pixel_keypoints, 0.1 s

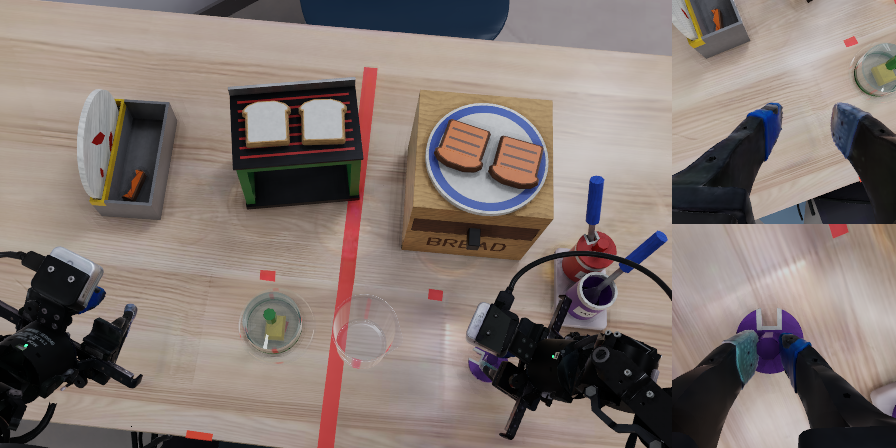R 180 158 839, -40 11 91, 46 -83 30, 12. L -227 82 737, 31 -33 89, 89 43 -15, 31. Camera 899, 0 -34 -94

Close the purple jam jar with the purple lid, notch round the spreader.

R734712476659702484669681479 L200705500303637500257600500
